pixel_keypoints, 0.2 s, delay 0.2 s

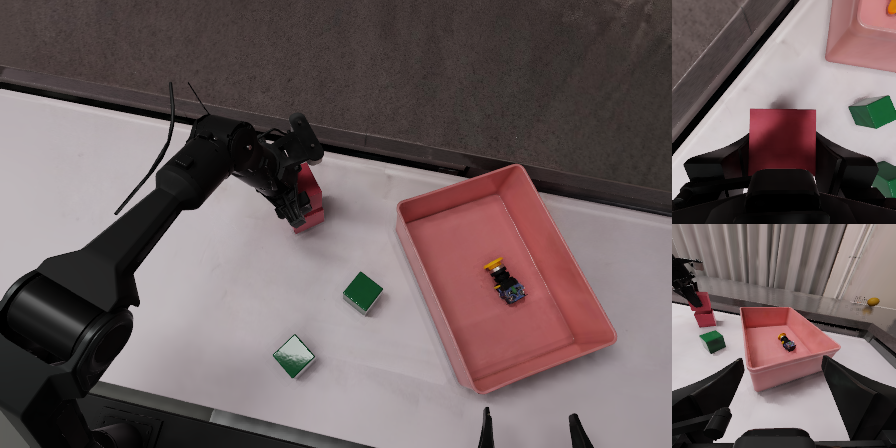R 250 253 552, 8 -83 54, 99 0 -14, 100. L -67 -52 715, 28 21 93, 43 84 -32, 59. Camera 754, 0 -35 -94

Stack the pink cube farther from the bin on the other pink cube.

R711907500 L429417495469474500454429491
